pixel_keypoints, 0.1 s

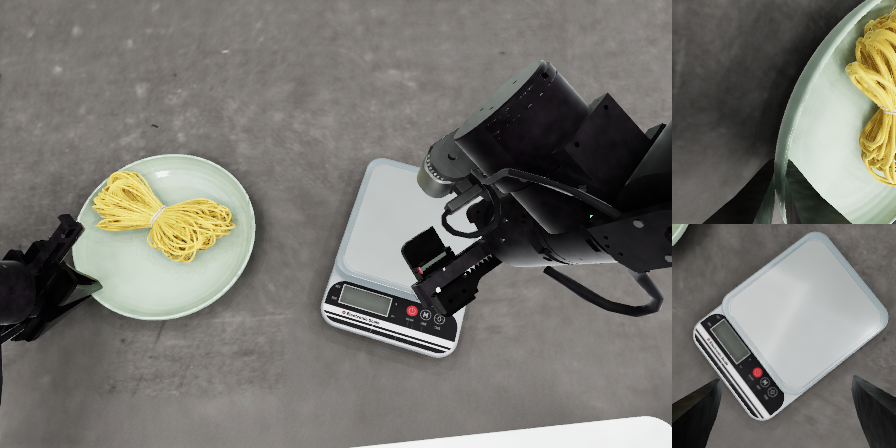R 109 12 489, -24 10 97, 82 -51 25, 75. L -258 68 605, 39 6 92, 64 -73 -23, 6. Camera 612, 0 -43 -90

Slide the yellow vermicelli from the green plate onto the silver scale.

R682477512556537501635463507 L135570449254561455242582454
